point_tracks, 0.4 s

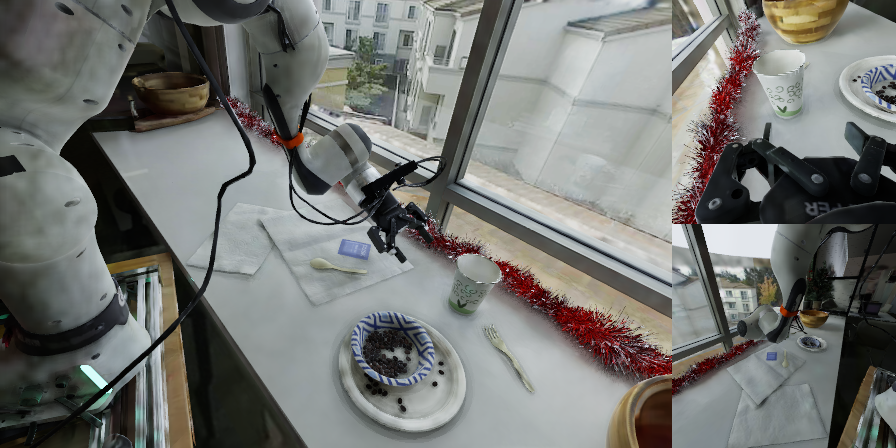R 187 63 743, 59 77 -23, -77 46 -44, 87. Camera 558, 8 -80 -59
0: (385.5, 211.3, 0.771)
1: (434.1, 240.5, 0.767)
2: (402.7, 264.3, 0.720)

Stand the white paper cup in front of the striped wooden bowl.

0: (392.7, 222.0, 0.786)
1: (441.3, 249.3, 0.781)
2: (415.6, 270.4, 0.718)
